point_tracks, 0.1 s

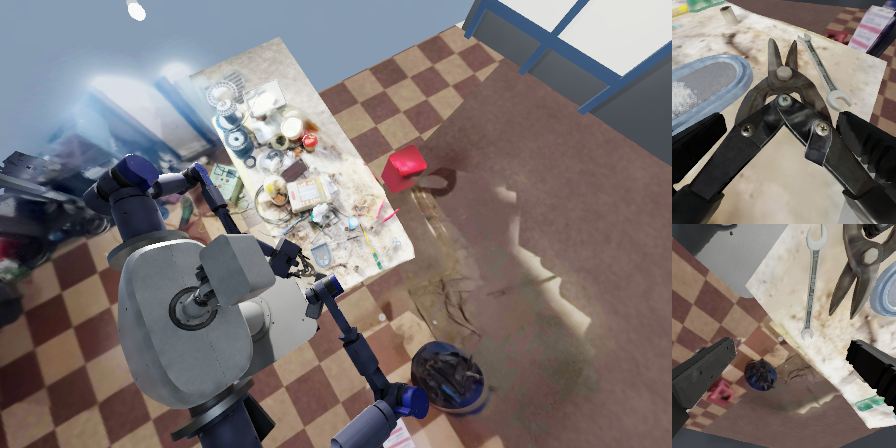R -58 285 1004, 4 26 96, 26 -94 24, 81. L -147 192 1109, 71 47 52, -41 88 -24, 81. Camera 1144, 1 -25 -97
0: (318.2, 295.7, 0.888)
1: (318.0, 308.2, 0.992)
2: (325.0, 282.7, 1.016)
10: (280.1, 256.5, 1.046)
11: (297.5, 278.2, 1.097)
12: (307.6, 257.0, 1.121)

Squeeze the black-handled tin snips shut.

0: (318.3, 295.7, 0.888)
1: (318.1, 308.2, 0.992)
2: (325.0, 282.7, 1.016)
10: (280.7, 256.9, 1.044)
11: (298.0, 278.6, 1.094)
12: (308.2, 257.3, 1.118)
